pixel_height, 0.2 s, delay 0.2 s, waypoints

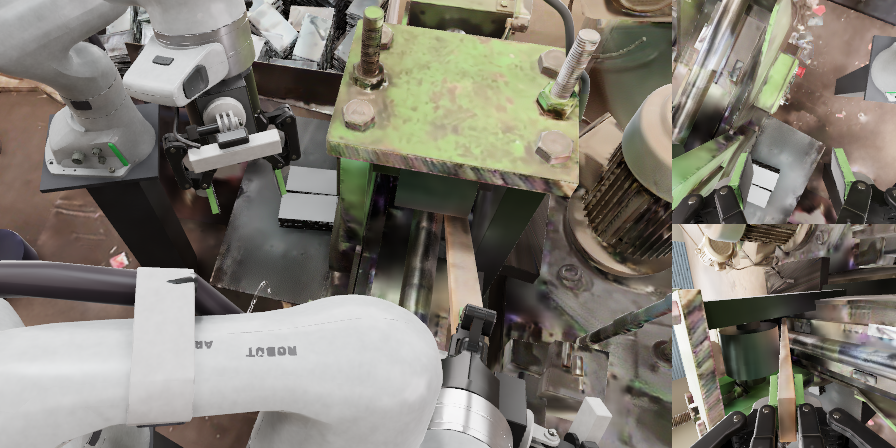R 141 573 196, 28 62 73, -16 78 -60, 13. L -104 566 354, 11 94 -33, -95 0 -31, 74. Camera 974, 0 87 49, 100 0 0

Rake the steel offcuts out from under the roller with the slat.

R468325390499499496487 L248197409500500499501
